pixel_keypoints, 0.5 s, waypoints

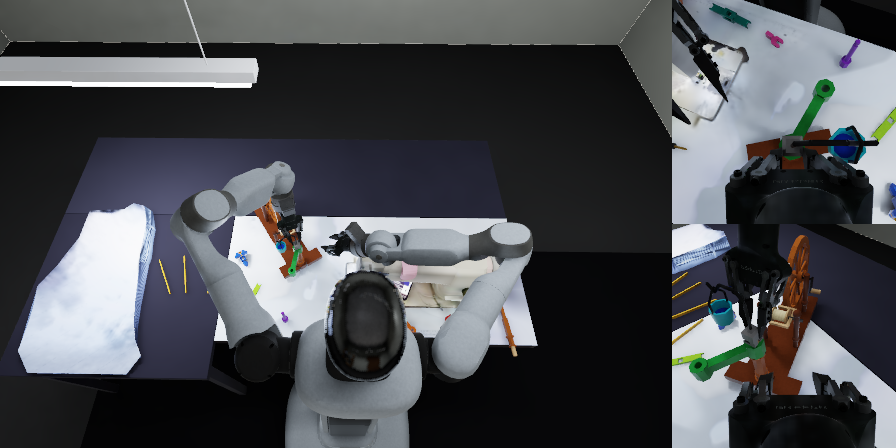R -35 66 1364, -57 -1 82, 61 -68 41, 48. L -147 69 1390, 13 72 68, -93 33 -16, 24. Camera 1427, 0 -50 -87

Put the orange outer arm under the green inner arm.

R510530500484539499497516501 L453493500453532499468524500
